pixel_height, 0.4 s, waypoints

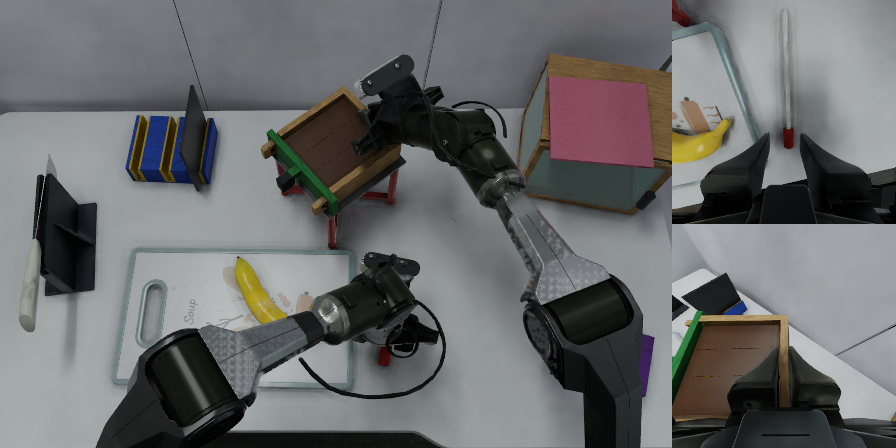R 38 809 541, -47 67 58, 78 0 63, 10. L 56 949 244, 4 100 3, 97 -3 -25, 38. Camera 999, -1 91 41, 100 2 0

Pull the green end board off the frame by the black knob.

R370115191500500500490 L358303102506514493501
